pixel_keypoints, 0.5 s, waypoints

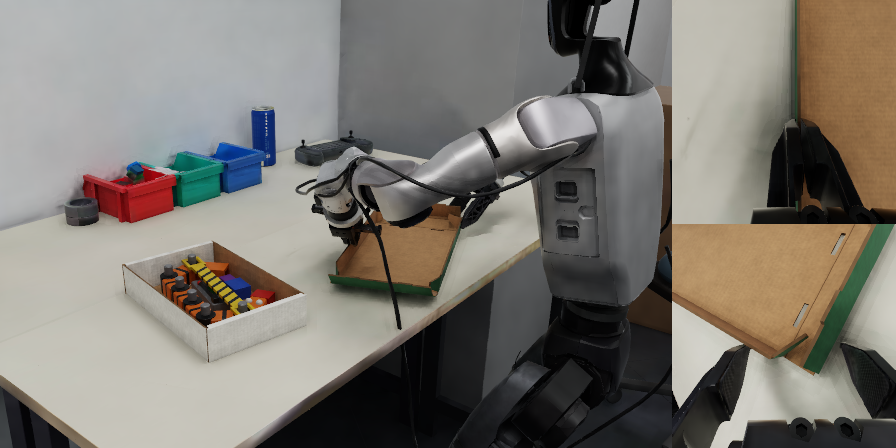R 229 -6 1323, -60 80 -5, -22 -10 97, 77. L 28 30 1193, 18 51 84, 96 10 -27, 2. Camera 478, 0 -94 -35

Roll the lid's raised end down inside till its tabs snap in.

R656420469625506482605487476 L505470501522526502513525501
